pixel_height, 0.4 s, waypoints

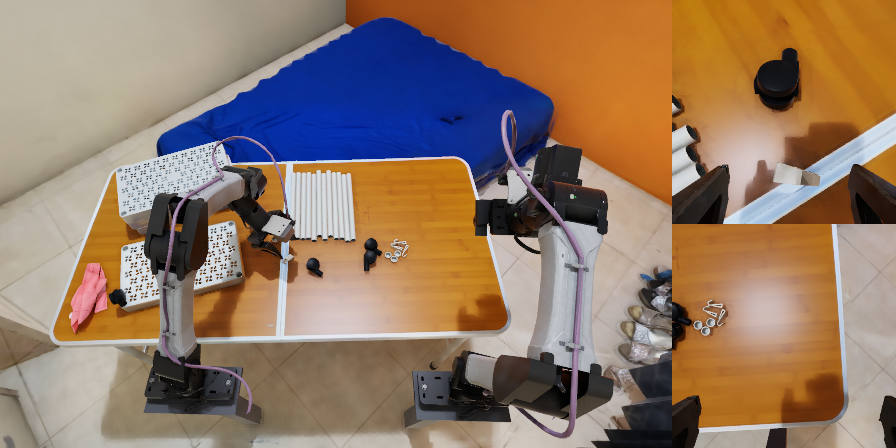R 326 634 404, 1 88 47, 100 1 -4, 90. L -148 875 484, 57 76 -32, -48 -1 -88, 61. Camera 947, -1 85 53, 100 1 0

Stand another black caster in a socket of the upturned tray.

R500222313500500500500 L296248067498503493501
